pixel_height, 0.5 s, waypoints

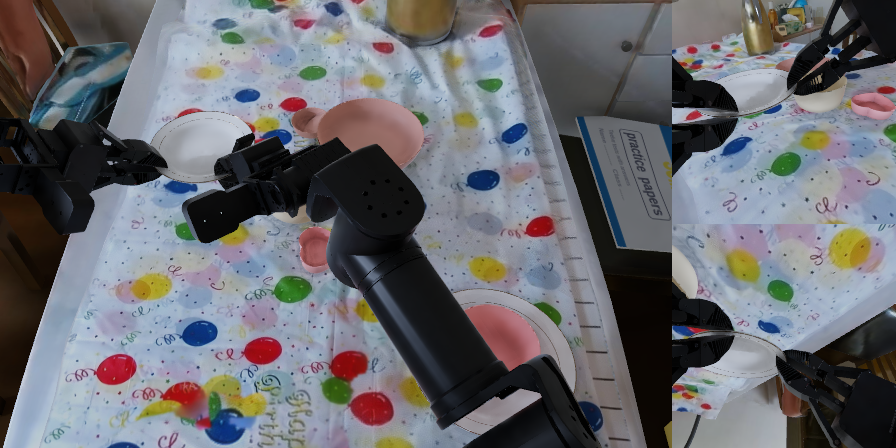R -148 605 591, -53 60 60, -34 -80 50, 5. L -254 606 611, 62 59 52, -49 81 -33, 7. Camera 699, 0 77 64, 100 0 0

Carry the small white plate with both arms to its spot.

R286275098500514500495 L204253098500514500493
